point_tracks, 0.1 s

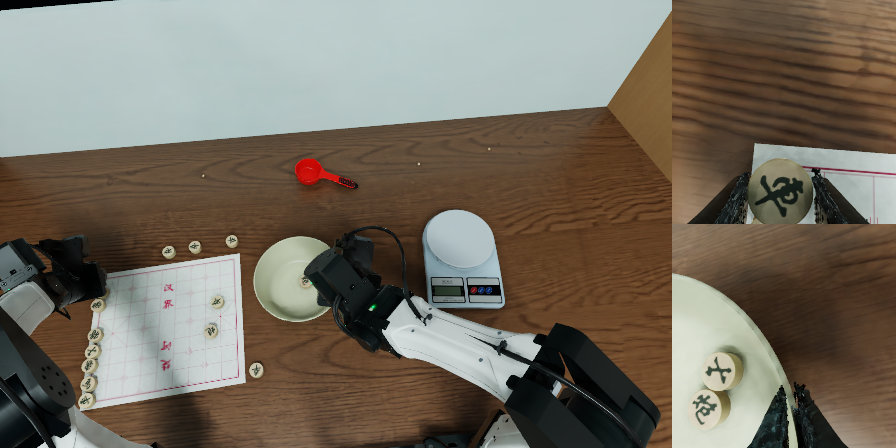R 9 95 769, -15 -20 97, 97 14 18, 6. L -495 106 831, -11 -8 99, 97 -20 9, 25. Camera 813, -2 -50 -87
0: (353.4, 297.9, 0.653)
1: (334.3, 273.5, 0.766)
2: (347.6, 275.1, 0.771)
10: (61.3, 289.9, 0.713)
11: (105.2, 273.3, 0.834)
12: (82.5, 278.0, 0.829)

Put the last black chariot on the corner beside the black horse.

0: (353.3, 297.8, 0.652)
1: (335.7, 273.6, 0.767)
2: (346.0, 274.8, 0.771)
10: (61.8, 291.3, 0.721)
11: (105.1, 274.0, 0.842)
12: (84.0, 278.1, 0.838)
